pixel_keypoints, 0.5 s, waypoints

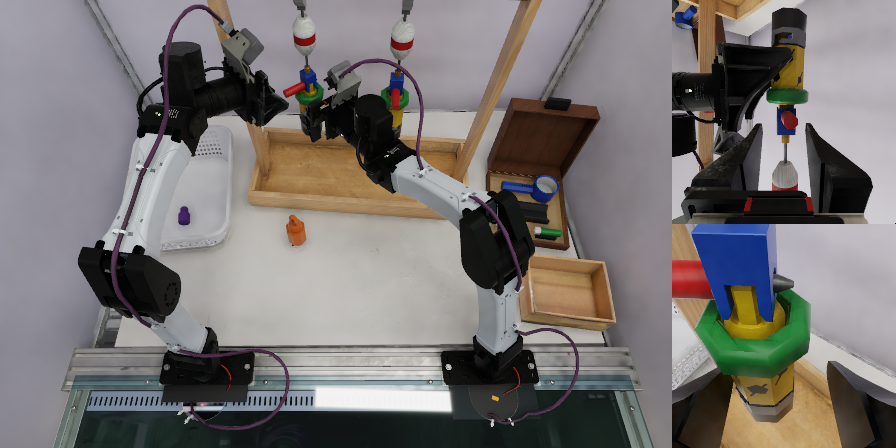R -43 -255 910, -62 -67 41, 78 -54 31, 71. L -117 -248 808, 75 -41 51, -63 -66 40, 45. Camera 948, -2 -50 -87

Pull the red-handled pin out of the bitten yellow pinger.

R513374500461342497496312500 L385334494431295492449319495
